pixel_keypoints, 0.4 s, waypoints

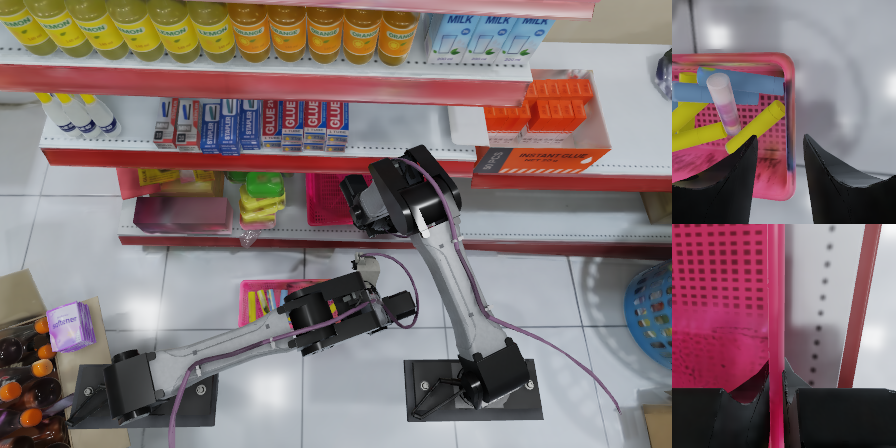R 133 -10 1109, 53 1 85, 7 100 -5, 5. L 32 197 1099, -22 -26 94, 97 7 24, 34. Camera 1184, 4 -35 -94

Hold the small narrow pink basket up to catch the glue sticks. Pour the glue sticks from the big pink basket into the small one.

R529490500549478501551504500 L524648516520616513503615516
